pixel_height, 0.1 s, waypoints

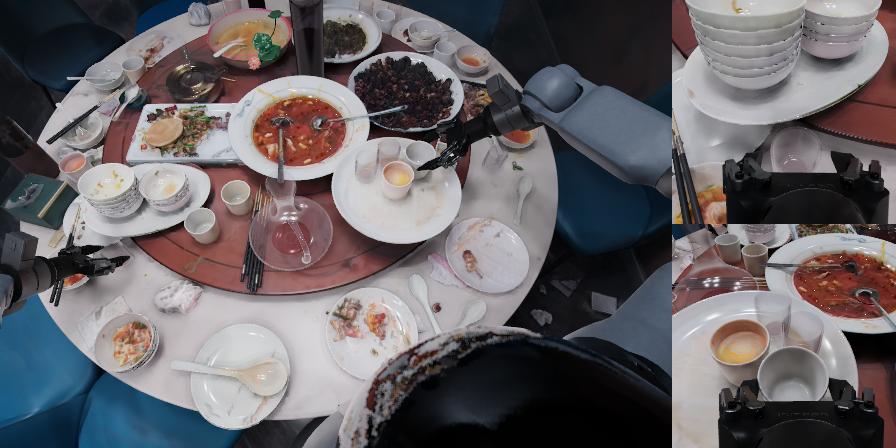R 199 698 582, -70 71 6, 9 0 100, 73. L -542 830 392, 24 76 61, 93 -1 -36, 76. Camera 886, 0 87 49, 100 0 0

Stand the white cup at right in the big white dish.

R420158183500500500509 L115252054501500501462
